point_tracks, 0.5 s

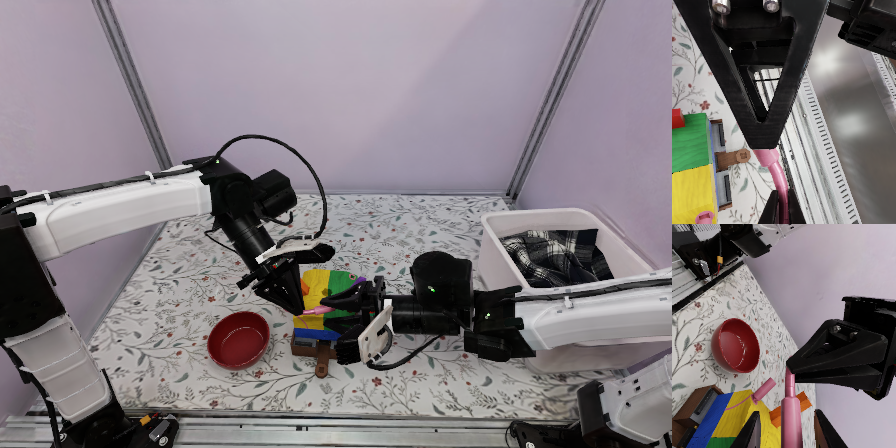R -9 143 514, -95 6 31, -14 -97 -21, 36. L -65 135 519, 55 84 6, -31 26 -91, 7. Camera 649, -1 -77 -64
0: (405.6, 314.1, 0.477)
1: (332.6, 327.9, 0.520)
2: (327.7, 296.2, 0.508)
10: (255.3, 245.5, 0.512)
11: (292.9, 311.0, 0.507)
12: (300.0, 302.5, 0.532)

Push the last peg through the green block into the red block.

0: (405.3, 313.5, 0.476)
1: (331.9, 325.3, 0.520)
2: (327.7, 296.2, 0.509)
10: (255.3, 245.5, 0.512)
11: (293.9, 309.8, 0.510)
12: (299.0, 303.6, 0.529)
